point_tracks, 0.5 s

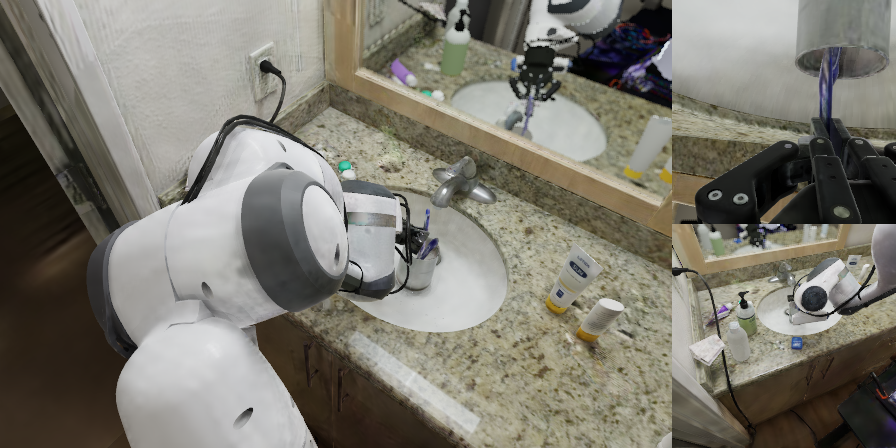R 176 21 1004, 71 10 70, -54 -55 63, 10. Camera 813, -1 -65 -76
0: (383.6, 228.4, 0.921)
1: (425.6, 238.1, 0.995)
2: (416.2, 229.9, 1.014)

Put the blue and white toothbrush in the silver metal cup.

0: (384.2, 234.1, 0.952)
1: (422.4, 242.1, 1.031)
2: (416.3, 236.7, 1.043)
